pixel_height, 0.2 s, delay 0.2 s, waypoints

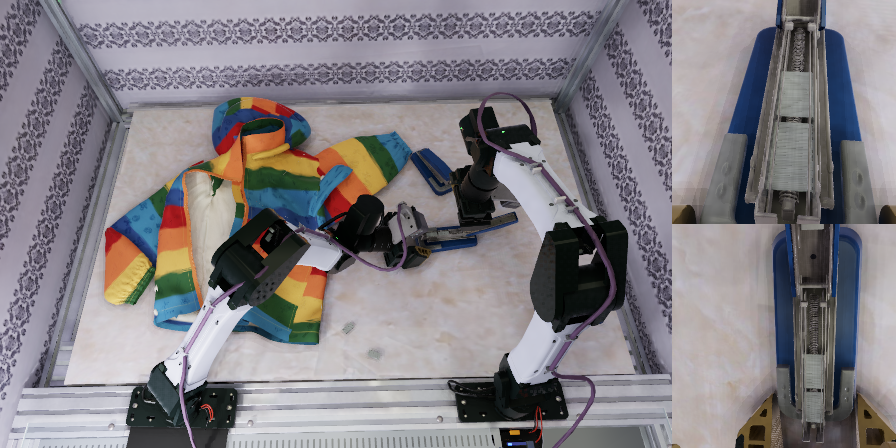R 244 832 507, -5 99 13, 10 13 -99, 61. L 176 942 493, 91 38 18, 19 -1 -98, 59. Camera 953, -1 87 49, 100 1 0

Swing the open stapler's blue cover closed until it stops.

R497192174507496505501 L422240011500500501486
